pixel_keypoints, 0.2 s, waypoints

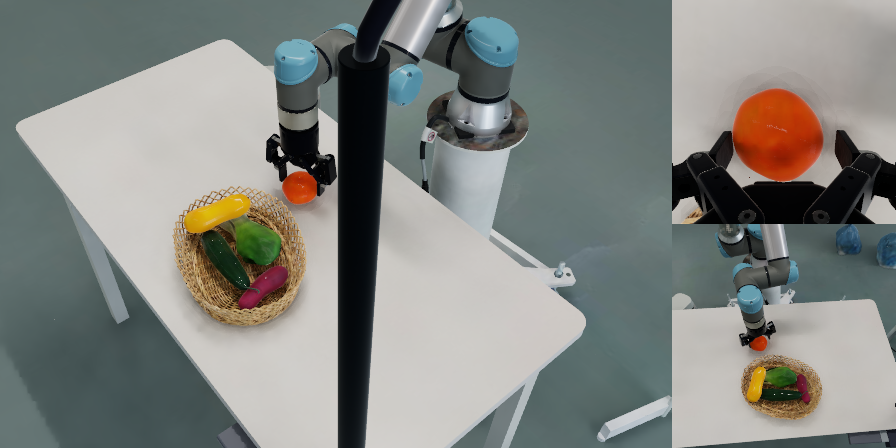R -70 -77 1419, 0 69 73, 87 36 -34, 87. Camera 1012, 0 -69 -73

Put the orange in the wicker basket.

R465380503444432504491460502
